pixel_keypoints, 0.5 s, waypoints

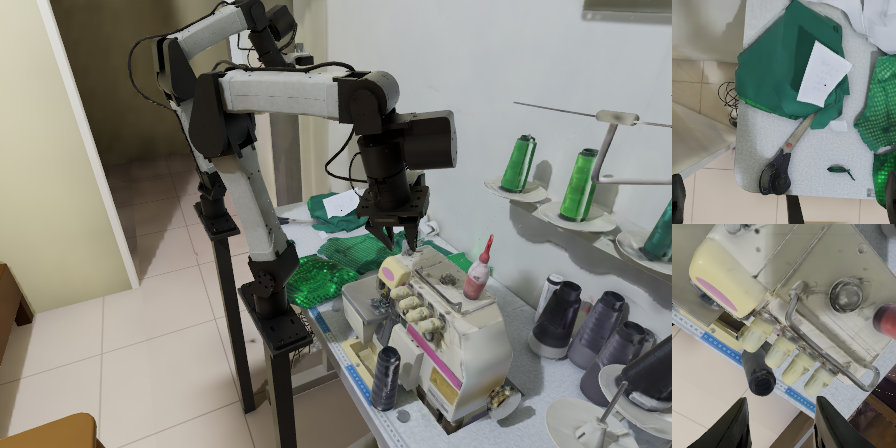R 107 30 647, 27 77 58, 91 0 -42, 34. L -124 -364 1134, 40 66 63, 50 42 -76, 98. Camera 659, 0 -86 -51

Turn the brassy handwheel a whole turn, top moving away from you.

R555587298572616375602654340
